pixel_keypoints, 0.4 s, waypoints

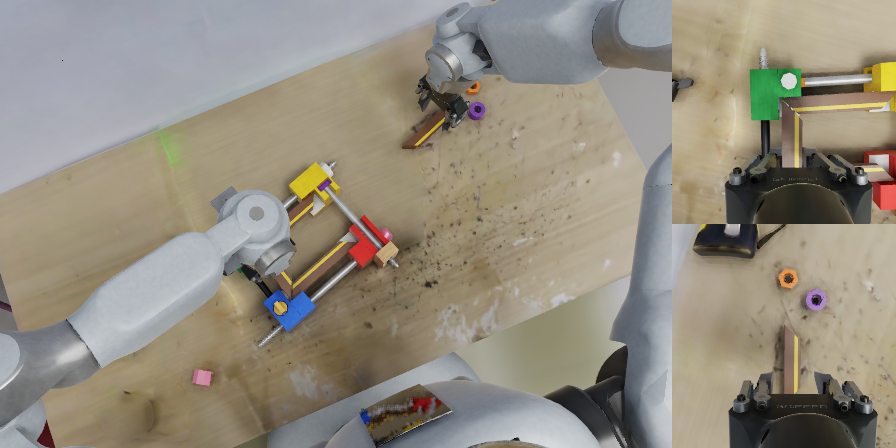R 180 -194 1234, -1 22 98, 69 71 -16, 49. L -107 75 1172, 0 22 98, 78 -62 14, 24. Camera 1239, 0 -22 -98

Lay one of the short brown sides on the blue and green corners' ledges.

R610301500584320500612363500 L431548505442561503434572506
